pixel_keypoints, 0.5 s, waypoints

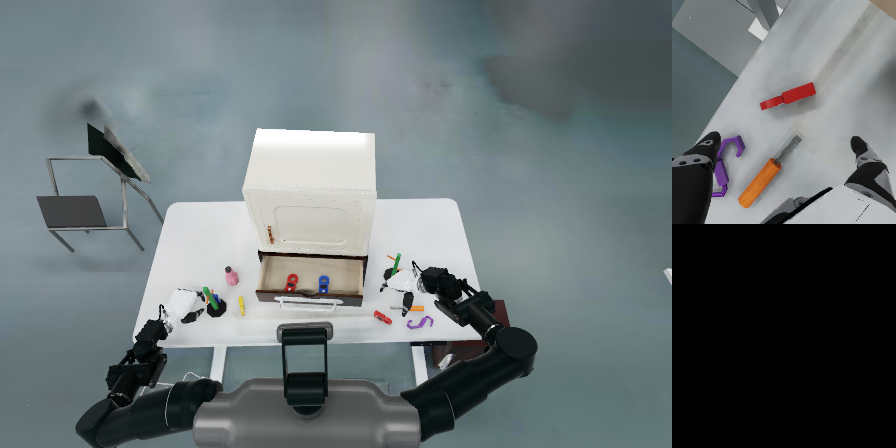R 186 254 1259, -14 75 65, -61 -58 54, 96, tips 11 83 201, 10 202 207, -5 121 139, -23 127 137, -41 133 146. L -443 272 1290, 35 25 90, 10 -97 23, 22, tips 4 112 199, 6 163 204, 14 120 137, 31 123 129, 49 129 136. Camera 1267, 1 -57 -82

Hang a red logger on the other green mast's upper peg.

R554602501564646517534619499 L343617500370609501367632499i500500500
